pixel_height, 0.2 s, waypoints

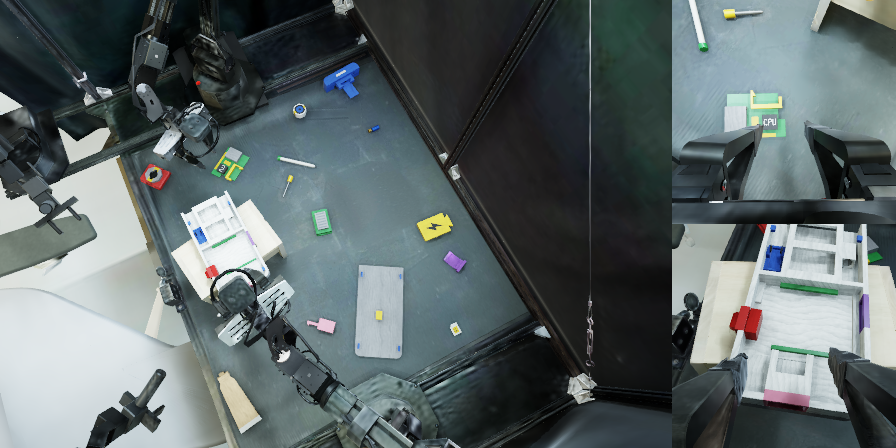R -193 841 149, -55 49 68, 76 -3 64, 48. L -311 950 468, 41 86 -30, -49 -7 -87, 38. Camera 1037, 0 95 30, 100 0 0

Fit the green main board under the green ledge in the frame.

R235283198497509501501 L208157066506498500501
